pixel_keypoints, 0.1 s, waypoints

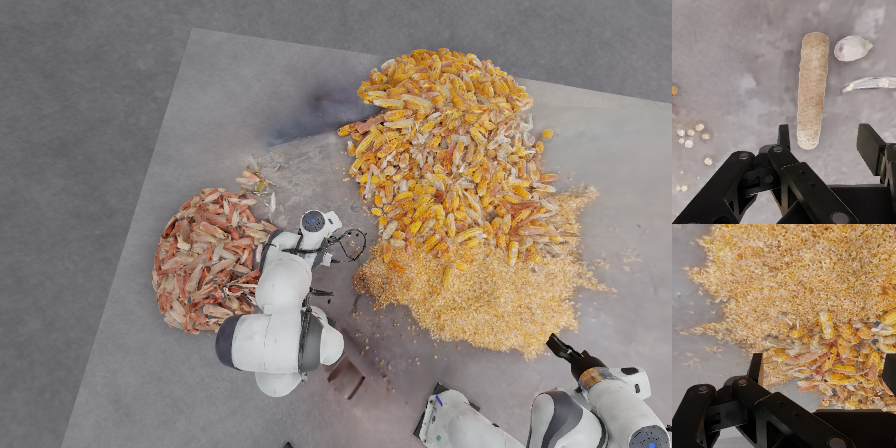R 642 335 941, 22 -19 96, -87 -48 10, 88. L -70 63 1316, -1 21 98, -97 -24 5, 54. Camera 1374, 0 -21 -98

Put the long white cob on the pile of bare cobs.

R750718500748695500710663500 L482517502475521502491527502
